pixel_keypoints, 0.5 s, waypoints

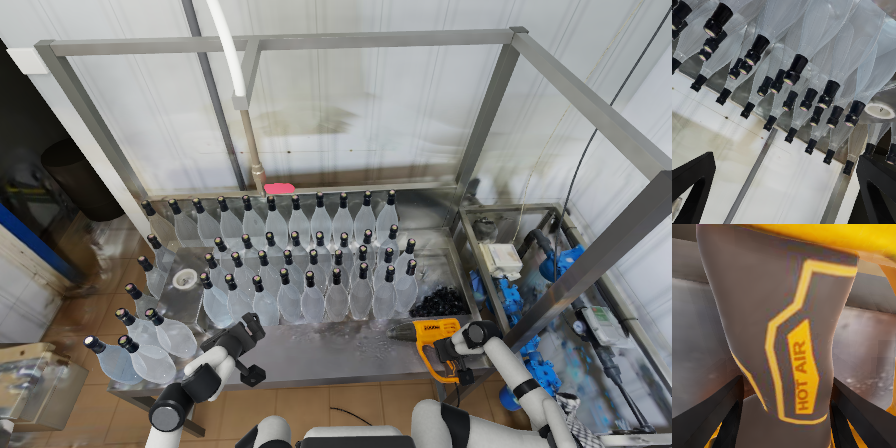R 369 436 1117, -3 53 85, -97 17 -15, 52. L -236 254 815, -1 -18 98, -83 56 9, 90. Camera 1158, 0 -65 -76

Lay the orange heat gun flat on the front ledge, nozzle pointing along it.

R624676466616687467608689472 L390694500389669500422636500
